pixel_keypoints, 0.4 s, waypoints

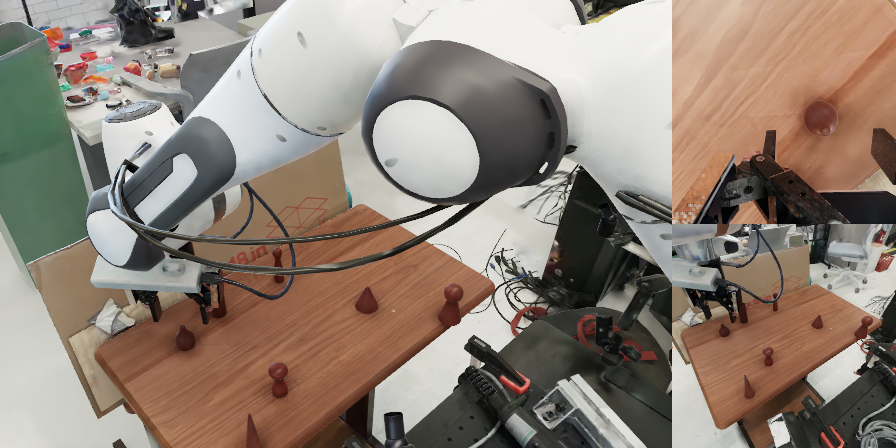R -234 141 894, 1 80 60, -100 -3 6, 72. Camera 713, 0 -80 -60

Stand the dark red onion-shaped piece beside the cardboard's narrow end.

R337583537377670534323665534
